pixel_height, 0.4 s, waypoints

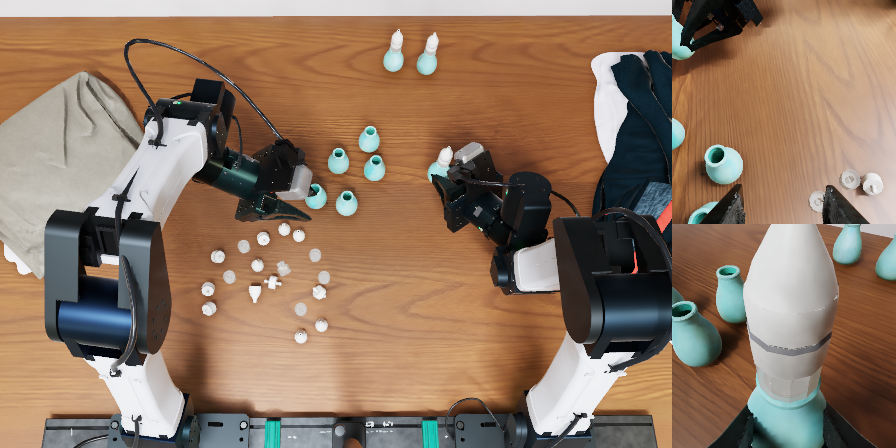R 181 852 385, -52 39 76, 83 4 55, 27. L -38 766 298, 80 58 -16, -19 0 -98, 38. Camera 908, 1 94 33, 100 -1 0

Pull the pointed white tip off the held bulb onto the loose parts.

R376214068504464500490 L313206142500500500501
